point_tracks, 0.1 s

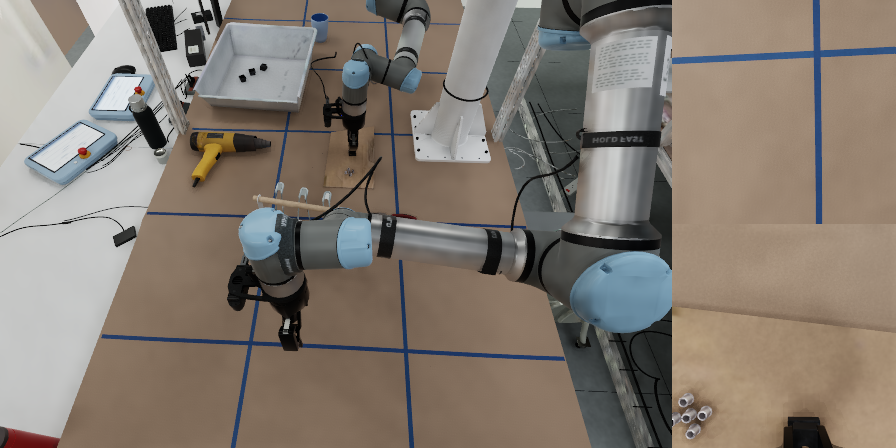R 56 -264 1364, 0 56 83, -3 -83 56, 20. L -73 208 802, 10 64 76, 8 -77 64, 88. Camera 1000, 0 -57 -82
0: (353.4, 122.3, 1.265)
1: (352.3, 153.1, 1.353)
2: (351.7, 144.9, 1.375)
10: (289.1, 295.7, 0.711)
11: (303.8, 301.5, 0.837)
12: (296.8, 350.2, 0.768)

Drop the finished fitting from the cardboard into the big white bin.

0: (344.5, 104.7, 1.243)
1: (343.9, 135.1, 1.336)
2: (343.6, 131.1, 1.347)
10: (284.9, 268.0, 0.648)
11: (301.3, 278.8, 0.773)
12: (293.4, 329.6, 0.705)
